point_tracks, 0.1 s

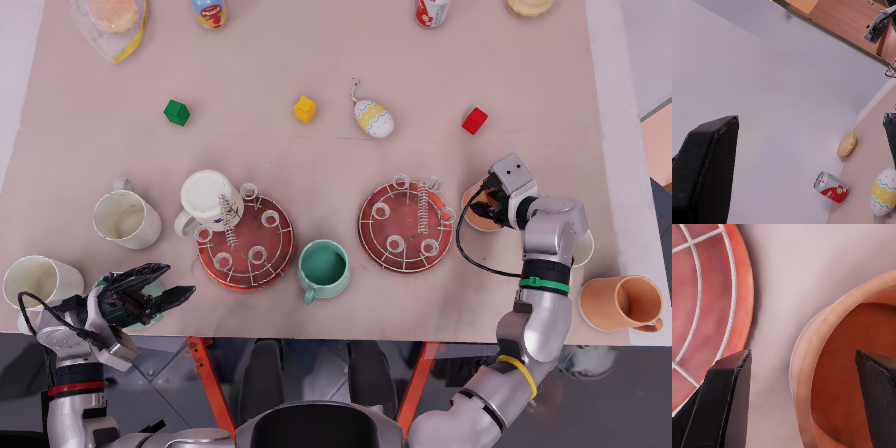R 264 -41 809, -37 -20 91, 84 -49 23, 39. L -210 74 591, 92 -36 -15, 34 56 76, 54. Camera 853, 2 -26 -97
0: (534.8, 212.7, 0.700)
1: (470.7, 208.8, 0.802)
2: (495.9, 193.0, 0.816)
10: (98.1, 311.2, 0.609)
11: (191.8, 292.9, 0.619)
12: (157.6, 266.9, 0.563)

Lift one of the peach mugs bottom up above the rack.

0: (530.0, 212.5, 0.709)
1: (468.4, 208.3, 0.812)
2: (491.5, 193.7, 0.824)
10: (98.2, 311.1, 0.609)
11: (192.1, 293.0, 0.619)
12: (157.3, 266.7, 0.563)
